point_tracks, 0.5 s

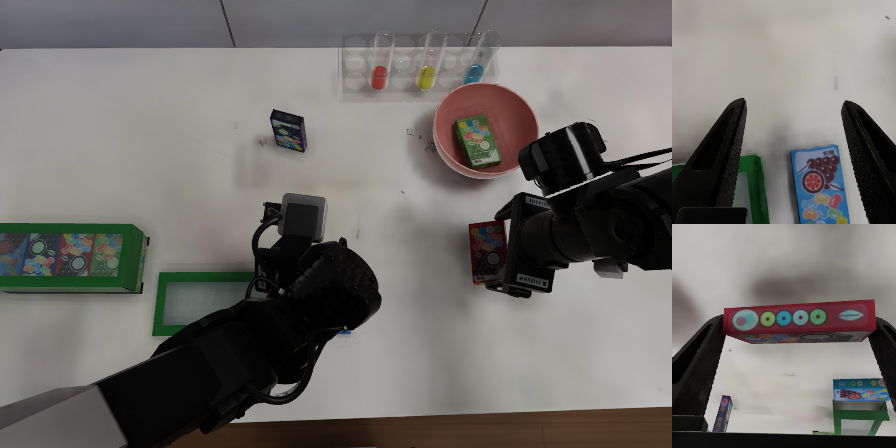R 211 34 568, -17 18 97, -20 96 -22, 86. L -27 23 547, 12 -48 87, 99 12 -6, 61. Camera 622, 0 -31 -95
0: (560.2, 235.9, 0.452)
1: (503.7, 211.6, 0.580)
2: (493.6, 290.8, 0.557)
10: (295.8, 303.3, 0.443)
11: (346.8, 246.4, 0.545)
12: (282.7, 238.1, 0.550)

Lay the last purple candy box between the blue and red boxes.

0: (524.4, 290.0, 0.463)
1: (452.7, 253.3, 0.582)
2: (442.3, 330.2, 0.556)
10: (240.0, 230.7, 0.501)
11: (304.9, 169.7, 0.573)
12: (245.3, 155.3, 0.580)
